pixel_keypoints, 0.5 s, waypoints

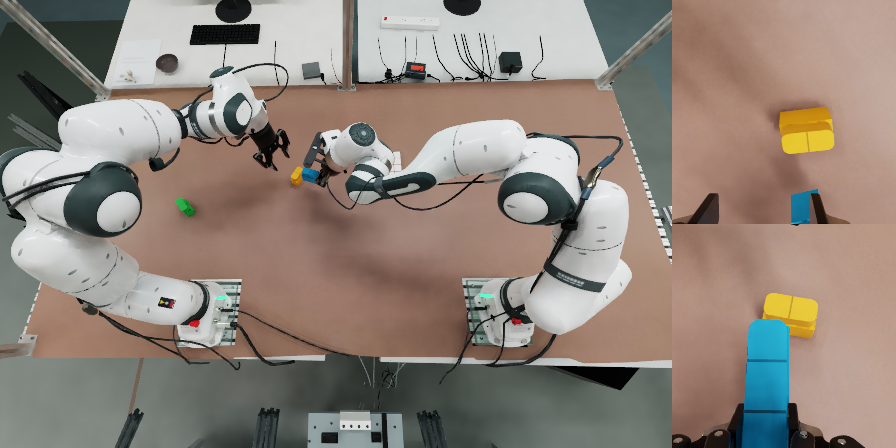R -59 -178 1033, -37 15 92, 34 -89 29, 31. L -200 -226 1008, 27 48 83, 61 -75 23, 65. Camera 1054, -2 -31 -95

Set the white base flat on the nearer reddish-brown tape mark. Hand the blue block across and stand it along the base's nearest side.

R548403488529427491530420482 L448369551465407533446413550
